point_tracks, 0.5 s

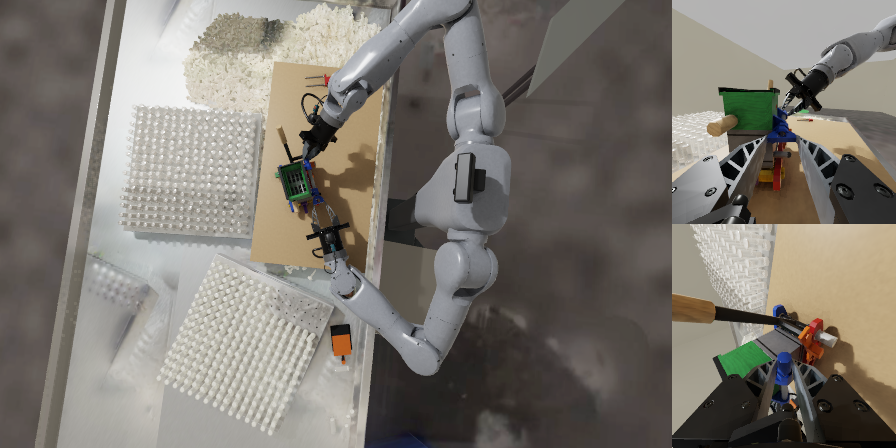R -94 -213 996, -50 63 59, 68 -14 72, 16. L -52 -59 993, -31 -95 6, 95 -32 1, 35. Camera 1167, 0 -7 -100
0: (324.6, 128.1, 0.925)
1: (302.6, 158.2, 0.984)
2: (310.8, 158.3, 1.009)
10: (331.6, 241.0, 0.986)
11: (328.0, 202.9, 0.993)
12: (311.8, 208.3, 0.993)

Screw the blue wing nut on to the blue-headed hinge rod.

0: (324.6, 128.1, 0.925)
1: (304.5, 158.2, 0.989)
2: (309.1, 158.3, 1.004)
10: (329.6, 241.0, 0.986)
11: (320.8, 205.0, 0.999)
12: (317.2, 205.4, 0.982)
